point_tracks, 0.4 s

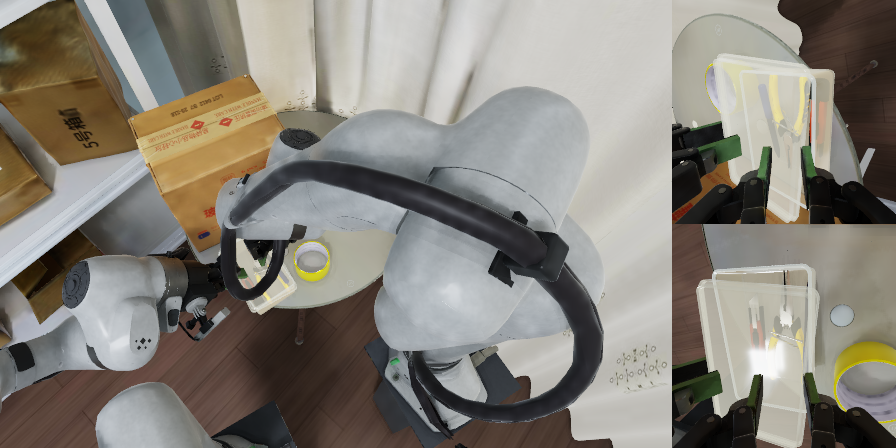R -144 69 965, -26 60 75, 78 -34 53, 40. L -213 116 943, 50 8 86, -66 68 32, 30. Camera 988, 0 -47 -88
0: (279.1, 222.2, 0.875)
1: (258.4, 260.8, 0.949)
2: (281.9, 250.5, 0.981)
10: (192.5, 280.3, 0.839)
11: (229.5, 285.9, 0.951)
12: (243.2, 271.0, 0.935)

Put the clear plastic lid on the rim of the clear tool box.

0: (266.6, 222.2, 0.874)
1: (245.4, 262.5, 0.943)
2: (268.8, 252.5, 0.978)
10: (195.5, 280.2, 0.835)
11: (232.6, 284.7, 0.947)
12: (245.8, 268.9, 0.930)
